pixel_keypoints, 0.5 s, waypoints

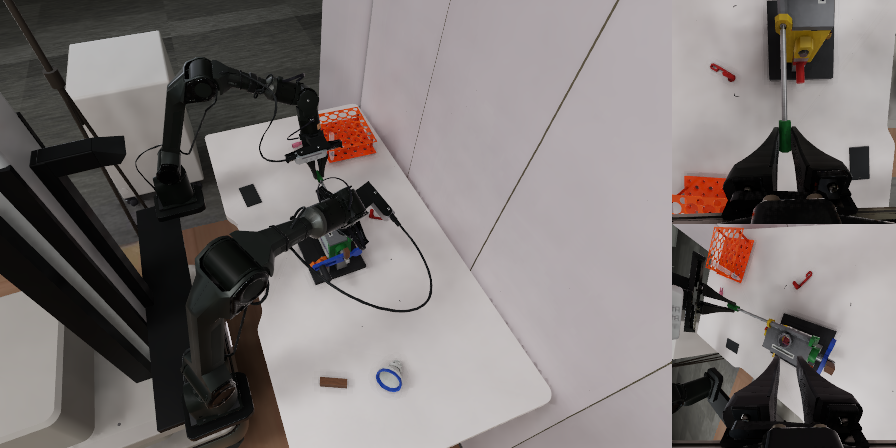R 10 -9 982, -5 11 99, 64 77 -5, 21. L -51 -145 1175, 14 82 56, -93 31 -22, 14. Camera 959, 0 -63 -78

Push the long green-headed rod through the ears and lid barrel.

R508484500500486500509502500 L478374492482434492489431490
